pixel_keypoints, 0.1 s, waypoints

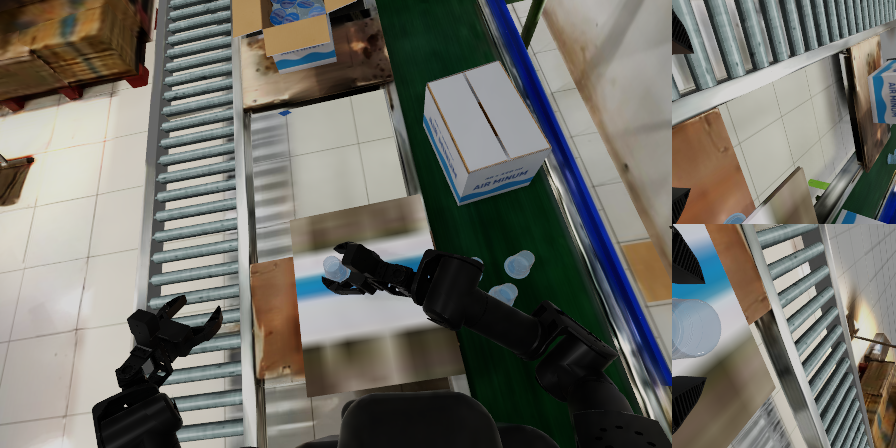R -13 100 913, -69 -6 72, 38 -88 29, 72. L -317 185 908, 33 -54 77, 94 20 -26, 94. Camera 1032, -16 -37 -92

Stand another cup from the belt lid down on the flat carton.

R549572410501590417517531422
